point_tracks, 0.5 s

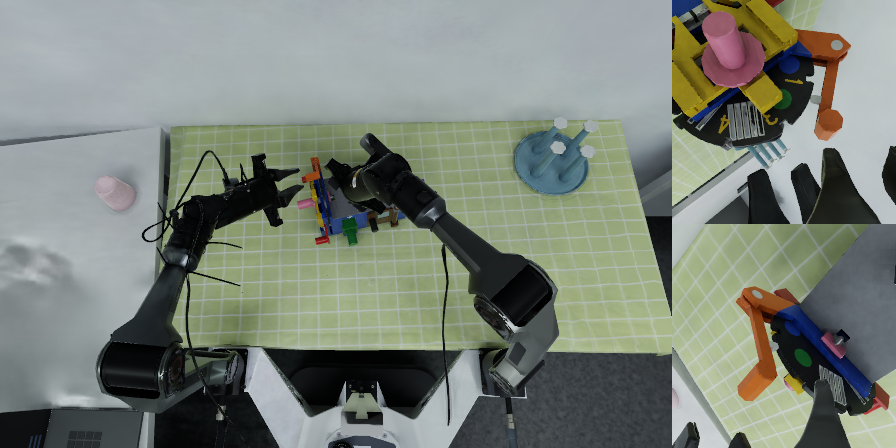R 18 -69 865, -30 4 95, 74 64 21, 41. L -87 -92 850, 67 -39 63, -21 -92 -35, 28. Camera 999, -6 -33 -94
0: (366.3, 183.3, 0.751)
1: (334.0, 181.1, 0.859)
2: (355.6, 200.4, 0.872)
10: (246.0, 199.8, 0.774)
11: (290.4, 167.8, 0.841)
12: (296.1, 190.3, 0.858)

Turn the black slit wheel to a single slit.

0: (349.2, 197.4, 0.723)
1: (325.9, 188.3, 0.835)
2: (348.8, 197.2, 0.845)
10: (234.6, 201.4, 0.808)
11: (285.8, 175.6, 0.865)
12: (291.4, 198.2, 0.873)
